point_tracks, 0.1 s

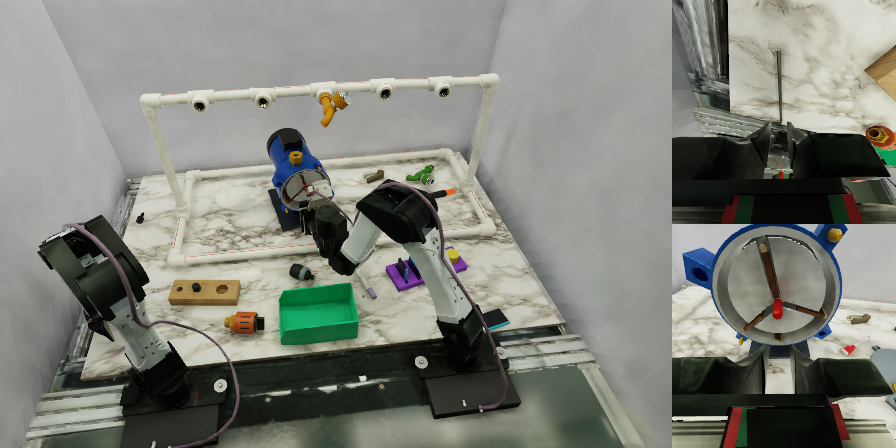R -72 -41 1170, -32 -66 68, 95 -24 22, 29. L -485 236 946, 1 72 70, 86 -36 37, 25. Camera 886, 0 -72 -70
0: (323.0, 239.1, 1.089)
1: (301.4, 211.3, 1.165)
2: (318.3, 207.2, 1.175)
10: (96.4, 297.8, 0.862)
11: (128.2, 325.4, 0.954)
12: (107.3, 334.5, 0.938)

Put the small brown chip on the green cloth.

0: (322.7, 238.7, 1.090)
1: (300.9, 210.5, 1.164)
2: (317.4, 206.4, 1.175)
10: (96.4, 298.4, 0.863)
11: (128.0, 326.0, 0.955)
12: (107.5, 335.0, 0.939)
